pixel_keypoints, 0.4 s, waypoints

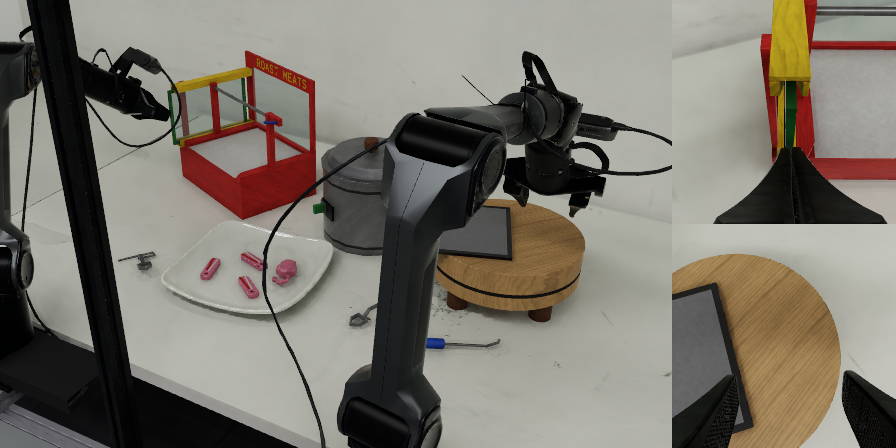R 302 -32 1103, 24 46 86, 90 21 -37, 62. L -333 -213 1496, 64 26 73, 62 39 -68, 0. Camera 711, 0 -87 -50

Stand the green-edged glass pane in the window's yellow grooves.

R711400500685458499739475501 L284299509338338509334334509
